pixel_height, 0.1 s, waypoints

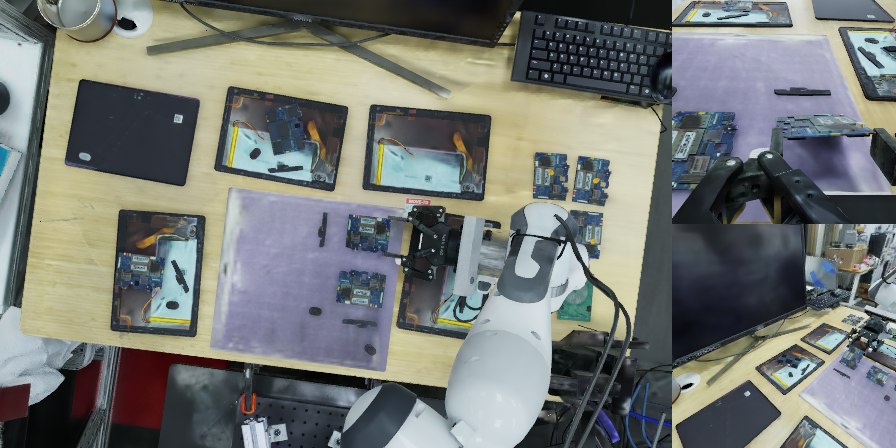R 105 1054 -31, -93 33 15, 15 -2 99, 65. Camera 1103, 0 100 -1, 100 0 0

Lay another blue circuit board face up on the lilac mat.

R389239024497497493521
